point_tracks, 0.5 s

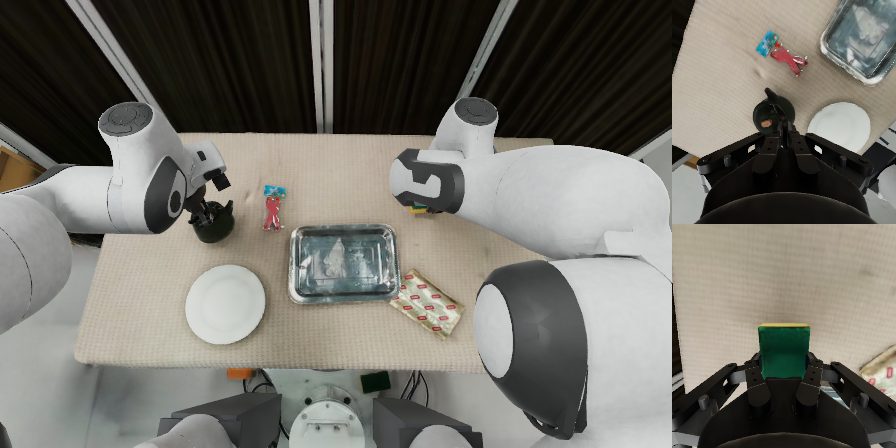R 226 -69 902, -1 36 93, 15 93 -35, 57. L -283 -21 793, -1 37 93, 52 80 -31, 6. Camera 876, 0 -37 -93
0: (441.0, 172.3, 0.790)
1: (424.1, 182.2, 0.916)
2: (431.4, 210.2, 0.889)
10: (184.5, 188.9, 0.681)
11: (207.9, 219.0, 0.789)
12: (202.9, 209.5, 0.797)

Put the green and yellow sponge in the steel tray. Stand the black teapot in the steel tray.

0: (416.5, 200.1, 0.758)
1: (412.5, 208.6, 0.882)
2: (399.0, 235.0, 0.857)
10: (201.3, 186.1, 0.649)
11: (223.0, 216.9, 0.758)
12: (219.0, 209.3, 0.764)
